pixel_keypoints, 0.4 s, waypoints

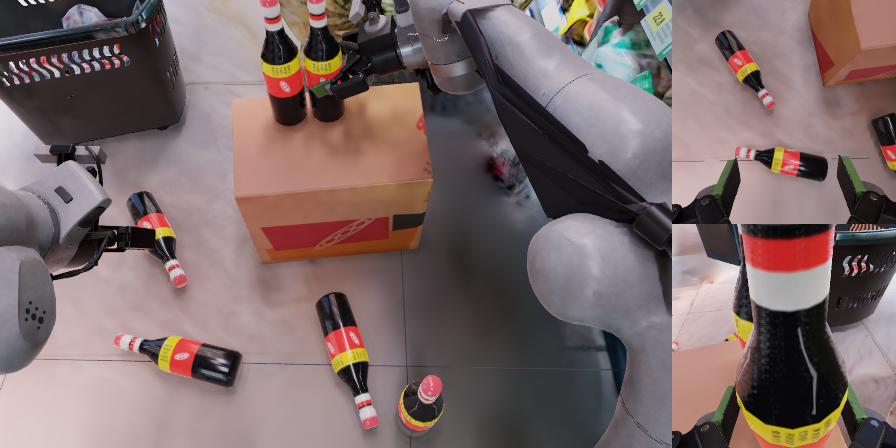R -34 -278 901, -89 13 44, 13 -84 52, 87. L -316 26 717, 7 8 99, 100 -2 -7, 88. Camera 987, -5 -52 -85

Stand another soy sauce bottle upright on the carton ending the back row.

R602221418540308424536241433
